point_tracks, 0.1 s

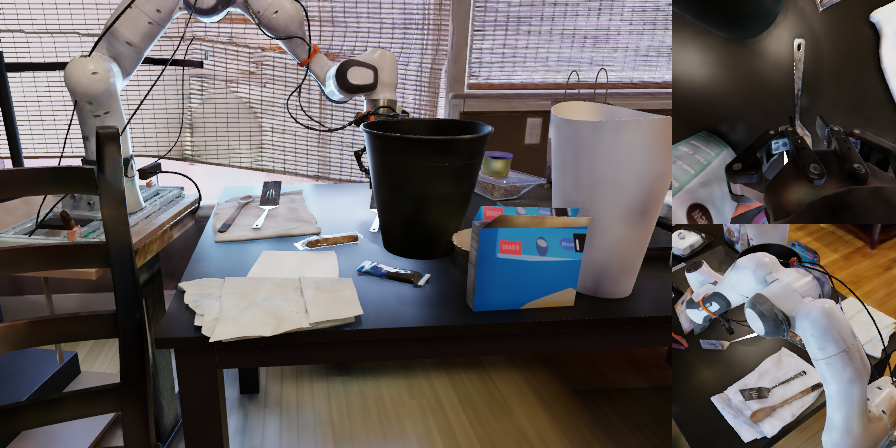R 113 -105 1392, -2 100 9, -99 -3 14, 35. Camera 430, 0 -95 -32
0: (379.8, 139.1, 1.382)
1: (388.8, 184.9, 1.388)
2: (368.1, 184.3, 1.396)

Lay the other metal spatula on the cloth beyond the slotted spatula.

0: (381.3, 143.3, 1.383)
1: (389.6, 189.1, 1.387)
2: (369.3, 188.4, 1.394)
